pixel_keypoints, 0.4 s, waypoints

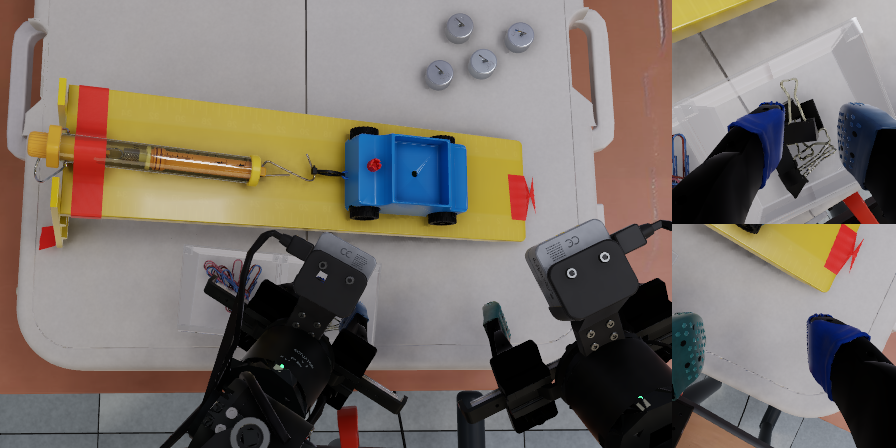R 138 55 506, -23 -38 89, 90 -42 5, 45. L -2 64 581, 31 -33 89, 85 52 -10, 27. Camera 638, -2 -16 -99

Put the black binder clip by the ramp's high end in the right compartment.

R795768500650646500737584500 L407745402502635417454589417
